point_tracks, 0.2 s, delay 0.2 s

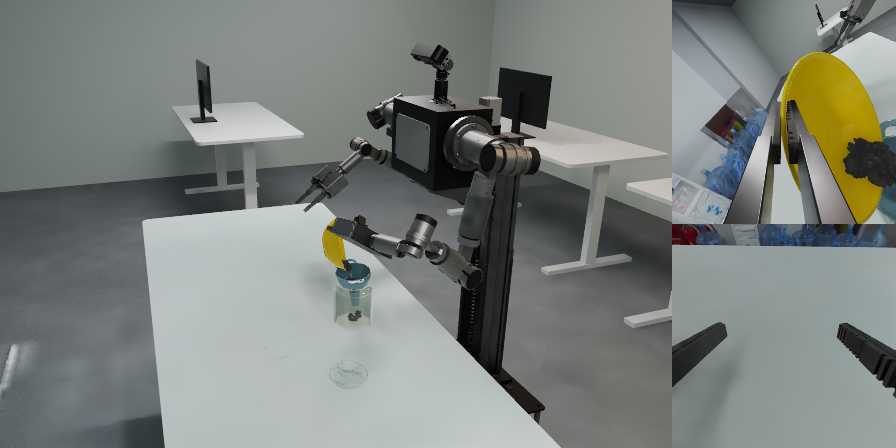R -121 -69 2277, -75 66 -6, -35 -31 88, 92. L -11 15 1704, -61 -16 77, 69 37 62, 5. Camera 902, 0 -94 -34
0: (327.4, 183.2, 2.284)
1: (307.4, 209.5, 2.227)
2: (298.1, 200.7, 2.326)
10: (360.6, 237.4, 1.611)
11: (335.3, 231.1, 1.712)
12: (329.0, 227.8, 1.696)

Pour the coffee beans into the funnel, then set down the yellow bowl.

0: (327.3, 183.1, 2.282)
1: (307.2, 209.4, 2.225)
2: (297.9, 200.6, 2.324)
10: (362.8, 238.0, 1.612)
11: (336.2, 230.6, 1.710)
12: (331.3, 227.8, 1.697)
